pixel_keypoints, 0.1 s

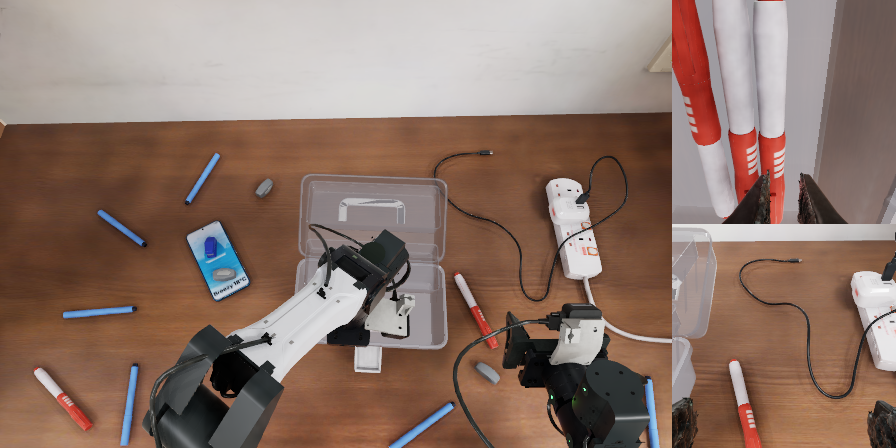R 303 143 718, -1 -62 79, 100 -1 0, 83. L 17 175 835, -4 42 91, -5 90 -42, 12. Camera 878, -2 -45 -89

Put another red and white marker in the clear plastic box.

R727687488658627516717614517 L514610482512658480513640476
